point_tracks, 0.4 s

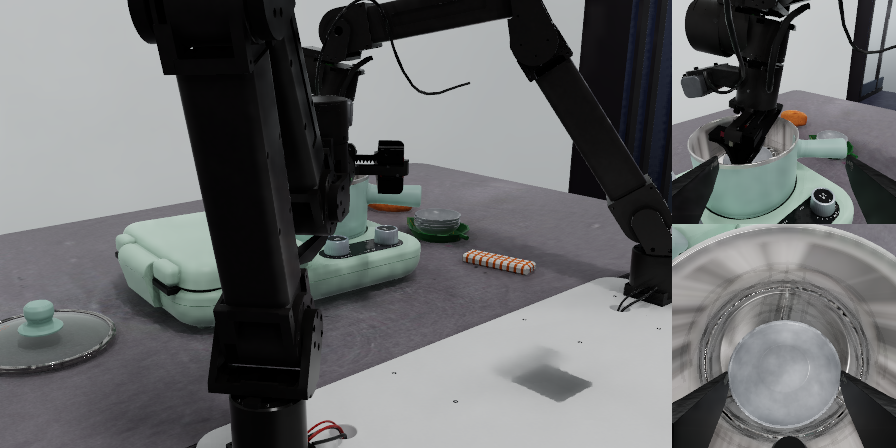R -27 -41 1080, -18 93 33, 30 -26 92, 78. L 4 -81 898, 12 -26 96, 99 3 -12, 87. Camera 361, 0 -96 -27
0: (332.0, 116.5, 1.041)
1: (306.4, 204.0, 1.035)
2: (328.0, 188.7, 1.125)
10: (325.7, 177.9, 0.784)
11: (382.9, 159.0, 0.892)
12: (295.8, 157.3, 0.905)

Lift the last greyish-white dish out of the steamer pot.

0: (336.5, 84.4, 1.027)
1: (312.3, 172.1, 1.027)
2: (331.1, 160.8, 1.105)
10: (325.8, 177.7, 0.784)
11: (383.1, 158.8, 0.892)
12: (295.8, 157.1, 0.905)
